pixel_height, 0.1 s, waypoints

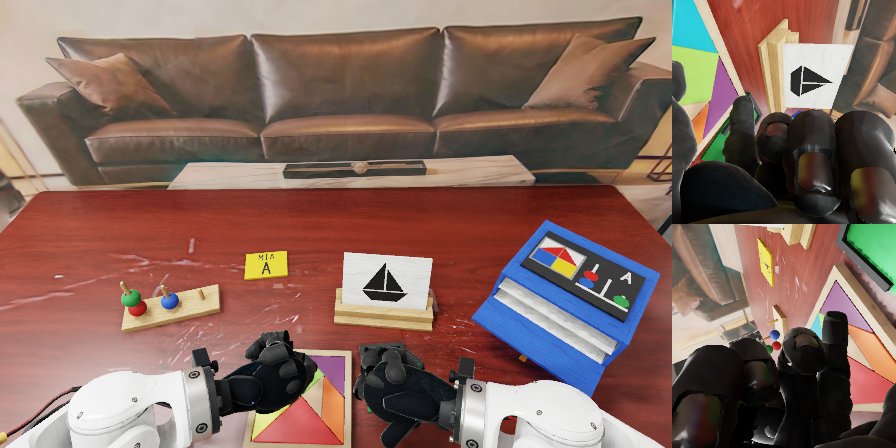R 76 556 252, 0 84 55, 89 25 -37, 40, tips -60 -128 168, -30 -173 164, -30 -151 102, -14 -149 95, -3 -130 70. L -76 555 275, 10 84 54, 91 -30 30, 40, tips -33 130 203, -15 171 193, -1 133 118, 2 131 100, 14 126 83. Camera 616, 0 68 73, 100 0 0

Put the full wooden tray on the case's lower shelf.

R378377057500497500501t500500500i500501500r500500500 L278366056499497501499t500500500i500500500m500500500l500500500
